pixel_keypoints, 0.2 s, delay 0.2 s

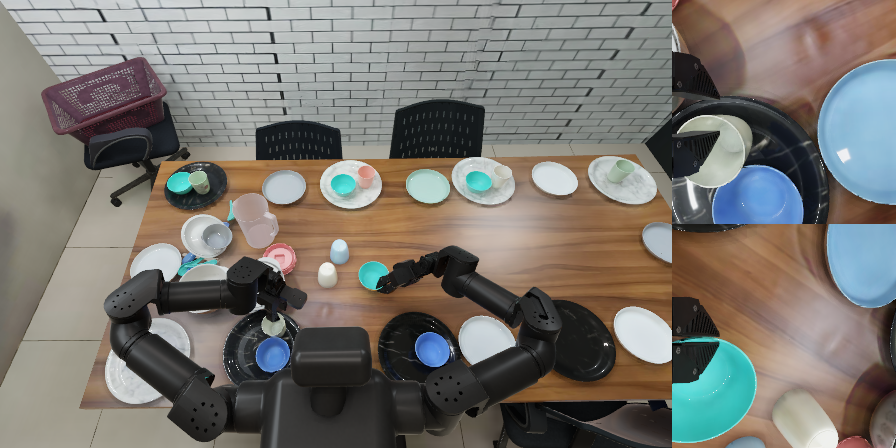R 161 228 1286, -50 47 73, -40 -87 29, 5. L -190 294 1194, 1 56 83, -47 73 -49, 31. Camera 1273, -1 -55 -84

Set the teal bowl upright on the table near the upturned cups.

R566579506545600507544594504 L439614516441642516447627512
